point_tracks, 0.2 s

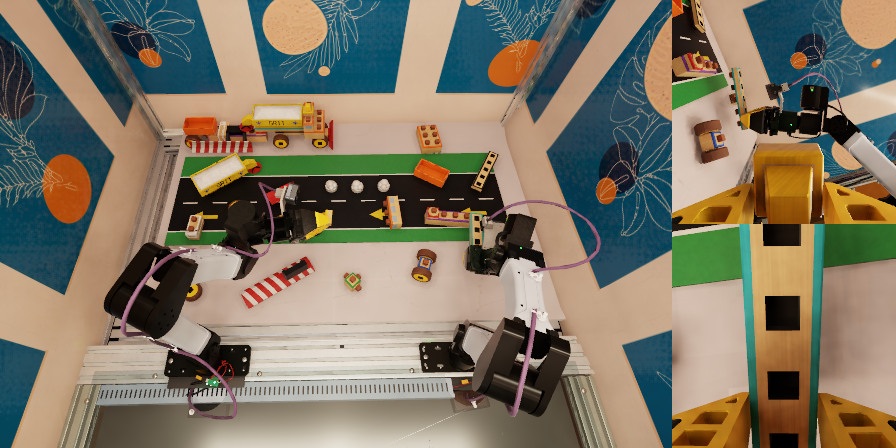R 366 92 956, 0 7 100, 99 10 0, 31. L -28 -5 855, 98 -17 6, 3 -19 -98, 31. Camera 943, 0 -50 -87
0: (498.3, 261.1, 0.837)
1: (468.0, 258.8, 0.957)
2: (487.5, 260.8, 0.956)
10: (272.1, 230.3, 0.847)
11: (323.7, 219.5, 0.830)
12: (323.8, 223.8, 0.880)

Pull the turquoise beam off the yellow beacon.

0: (504.0, 266.5, 0.822)
1: (478.8, 270.9, 0.939)
2: (486.6, 271.1, 0.939)
10: (272.1, 230.3, 0.847)
11: (323.8, 220.8, 0.845)
12: (323.8, 222.5, 0.865)
